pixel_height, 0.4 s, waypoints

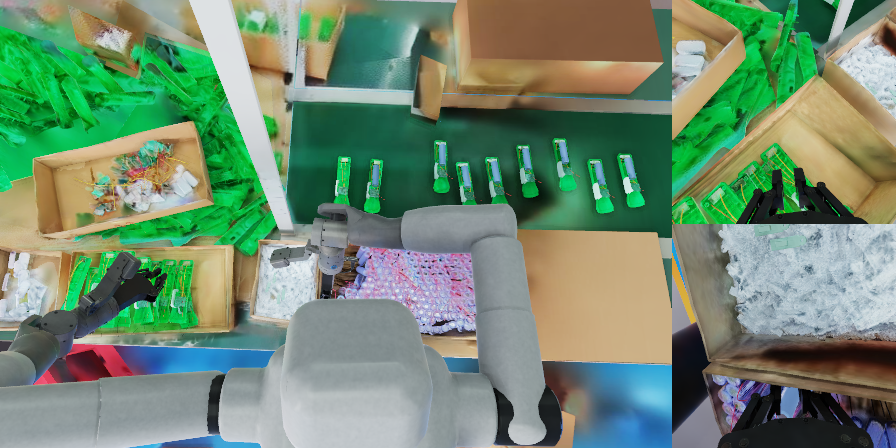R -25 1144 166, -5 93 -37, 12 37 92, 17. L -409 1033 196, 43 70 58, 80 0 -60, 12. Camera 1210, 0 96 29, 100 0 0

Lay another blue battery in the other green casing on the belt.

R325295066501495510515 L161275177500500500499
